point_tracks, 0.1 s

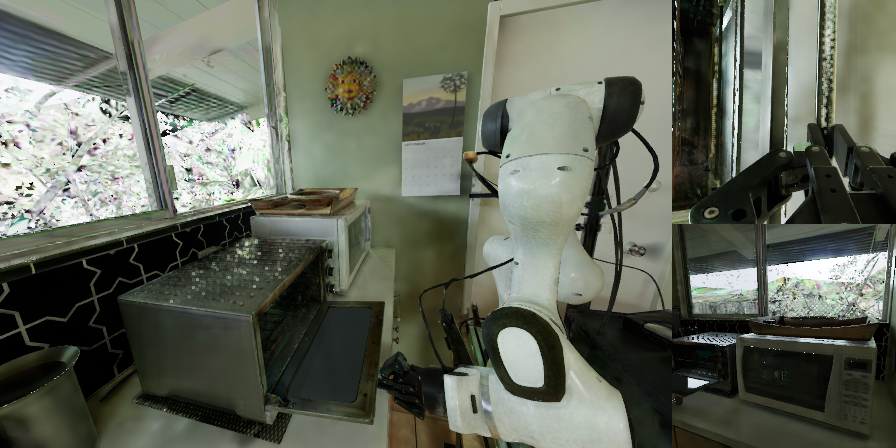R 84 323 486, -73 26 64, 42 90 12, 15. Camera 477, -4 -97 -23
0: (433.6, 389.8, 0.410)
1: (373.1, 371.8, 0.484)
2: (379.8, 385.4, 0.488)

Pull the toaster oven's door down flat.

0: (434.3, 398.0, 0.414)
1: (375.8, 380.8, 0.490)
2: (380.3, 389.9, 0.493)
